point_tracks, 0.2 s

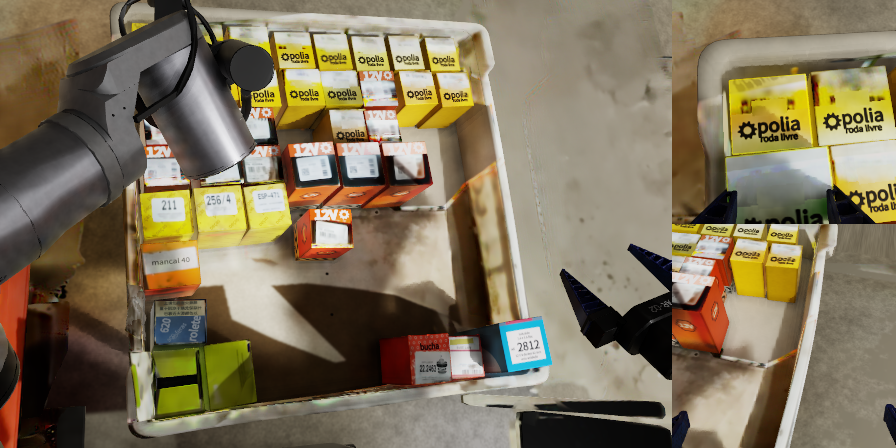R 312 45 750, -43 -63 64, 90 -26 34, 103. L -203 -190 761, -29 -35 89, 95 -1 31, 47. Camera 845, 31 -24 -92
0: (681.9, 339.4, 0.673)
1: (561.2, 278.2, 0.729)
2: (641.1, 248.2, 0.771)
10: (172.1, 79.6, 0.654)
11: (194.6, 66.1, 0.771)
12: (136.1, 62.2, 0.751)

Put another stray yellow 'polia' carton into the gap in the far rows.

10: (168.6, 95.5, 0.684)
11: (185.6, 80.5, 0.800)
12: (138.7, 77.7, 0.782)
